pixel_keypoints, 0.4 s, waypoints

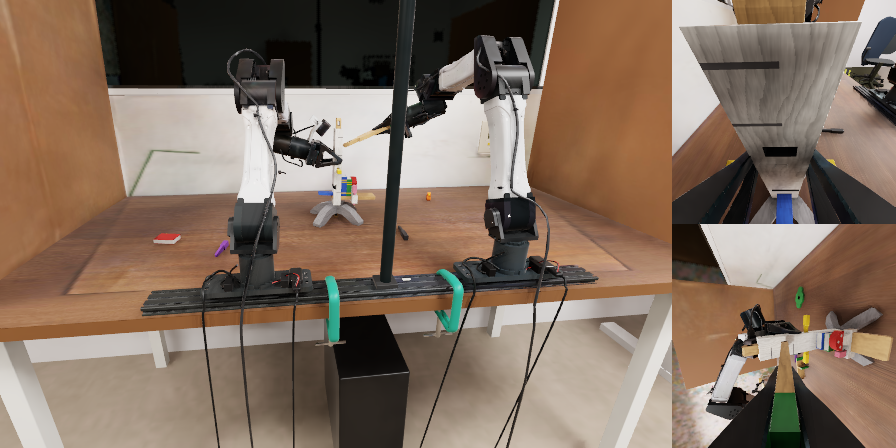R 119 -273 1035, -91 32 25, 39 85 35, 10. L 2 -192 1046, 95 22 23, 14 36 -92, 44. Camera 378, 0 -93 -36

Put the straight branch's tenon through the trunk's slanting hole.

R578338499538357501540366498 L462387500502407506499402495
